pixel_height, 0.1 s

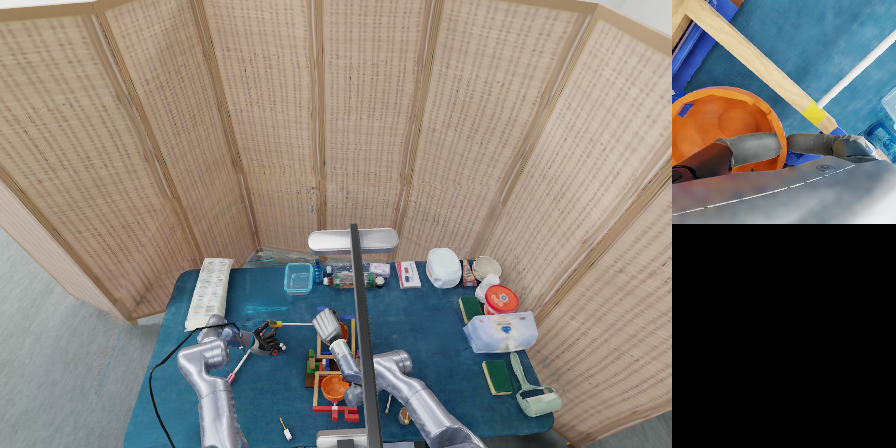R -26 1152 598, 0 92 39, -67 -29 69, 2, tips -8 104 107, -23 118 131, -28 81 85, -45 83 78, -63 85 73. L -216 1159 606, 50 6 86, 2 100 -8, 14, tips -6 95 115, 14 114 144, 16 84 79, 34 90 74, 51 88 66. Camera 1247, 0 72 69, 100 0 0

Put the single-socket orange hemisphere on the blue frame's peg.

R328326090500500500498t500500500 L276324088500500500486t500500500i500500500
